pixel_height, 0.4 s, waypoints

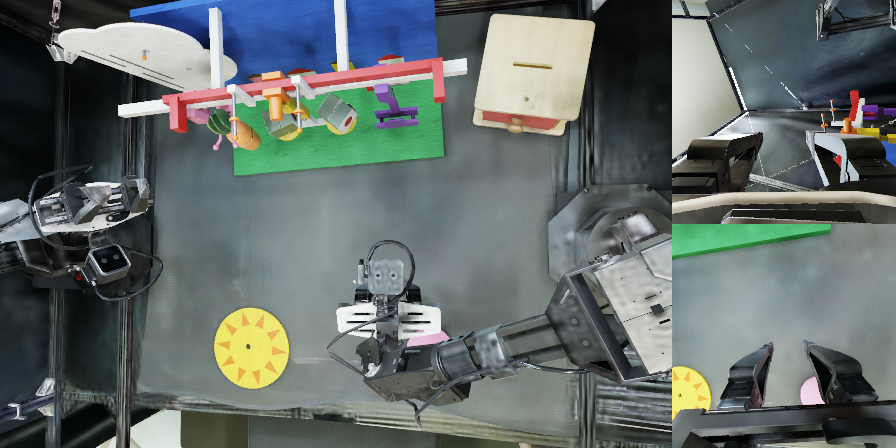R -98 797 -62, -8 87 49, 100 8 1, 44. L -404 536 75, 87 -48 8, 45 86 24, 40. Camera 875, -23 97 5, 97 23 0

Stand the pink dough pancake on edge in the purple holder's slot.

R428315052460508493499 L125189339500500500501
